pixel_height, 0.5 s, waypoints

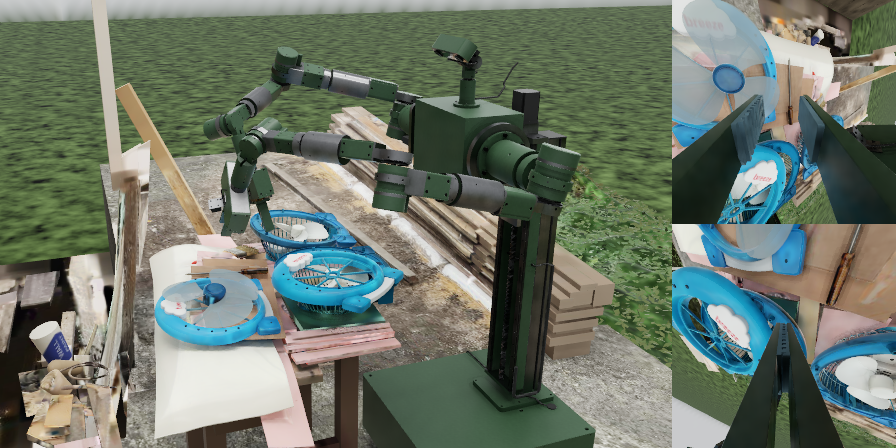R -177 657 1784, 30 93 -20, -36 31 88, 0. L -264 600 1629, -30 81 51, -17 -57 80, 32. Camera 855, 0 34 94, 100 0 0

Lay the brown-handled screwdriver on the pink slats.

R258238159521505499522 L225228253500500500499
